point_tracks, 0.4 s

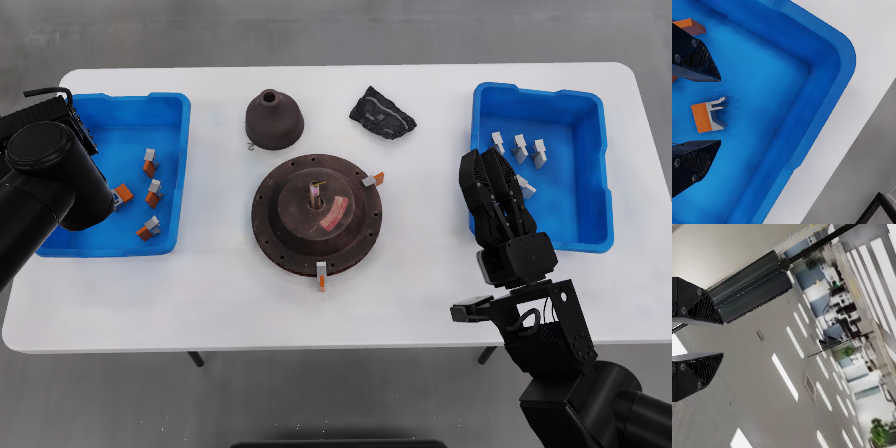R 187 -81 650, -29 -94 17, -85 17 -51, 25. L -411 -53 875, -14 28 95, -50 -85 17, 52. Camera 864, 0 -38 -93
0: (513.3, 249.9, 0.630)
1: (493.1, 159.6, 0.662)
2: (468.8, 163.2, 0.639)
10: (75.0, 166.9, 0.761)
11: (90.5, 176.2, 0.881)
12: (107.8, 211.2, 0.869)

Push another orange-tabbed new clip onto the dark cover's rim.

0: (513.2, 249.9, 0.630)
1: (493.2, 159.6, 0.662)
2: (468.6, 163.2, 0.639)
10: (77.0, 169.1, 0.774)
11: (91.4, 178.6, 0.894)
12: (109.1, 212.9, 0.881)
